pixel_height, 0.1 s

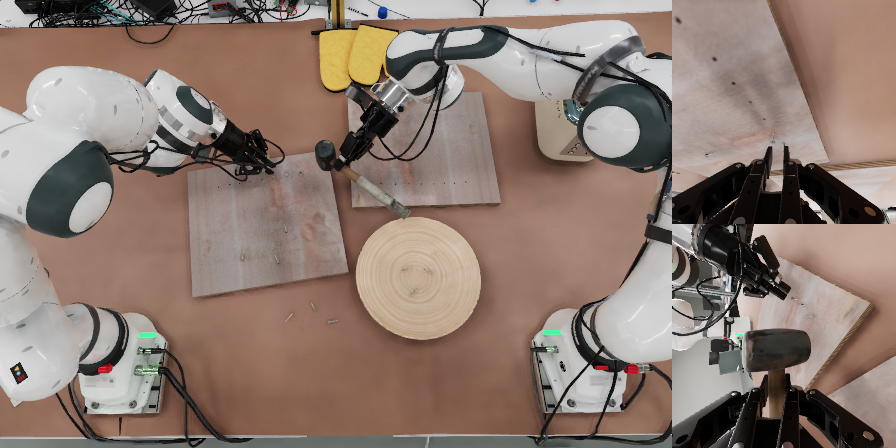R -17 907 496, -64 51 -57, 33 86 39, 25. L -203 975 530, 58 80 -14, 25 -1 97, 18. Camera 1034, -3 93 35, 100 3 0

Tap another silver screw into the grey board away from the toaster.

R340166127500500500476 L266175098493508510499
